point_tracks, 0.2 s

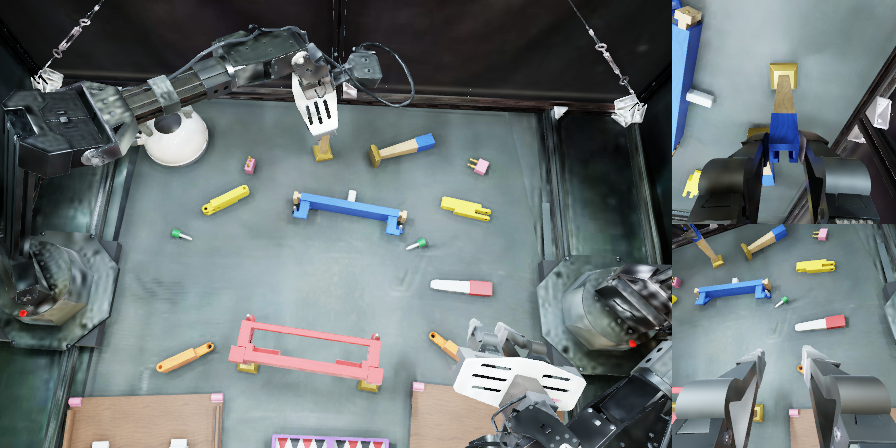R 196 135 672, -11 -35 93, 95 23 20, 28. L -21 -181 930, 22 28 93, -24 -91 33, 22. Camera 924, 1 -35 -94
0: (530.4, 388.1, 0.561)
1: (471.0, 324.5, 0.667)
2: (503.9, 331.4, 0.677)
10: (306.2, 87.8, 0.818)
11: (321.7, 113.2, 0.937)
12: (327.1, 133.1, 0.923)

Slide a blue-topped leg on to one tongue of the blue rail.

0: (530.6, 387.9, 0.561)
1: (471.2, 324.4, 0.667)
2: (504.1, 331.2, 0.677)
10: (306.8, 80.0, 0.786)
11: (327.7, 116.3, 0.899)
12: (330.1, 125.7, 0.891)
